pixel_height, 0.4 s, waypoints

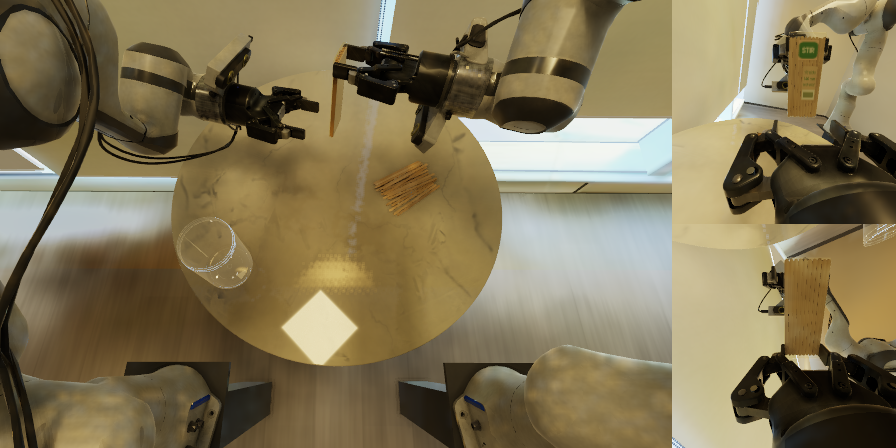R 13 383 446, -96 -1 26, -25 -25 -94, 60. L -42 505 431, 97 0 -26, -25 -26 -93, 88. Camera 718, 0 92 40, 100 0 0

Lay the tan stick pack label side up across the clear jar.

R343062334500500499486 L334124220503501501500
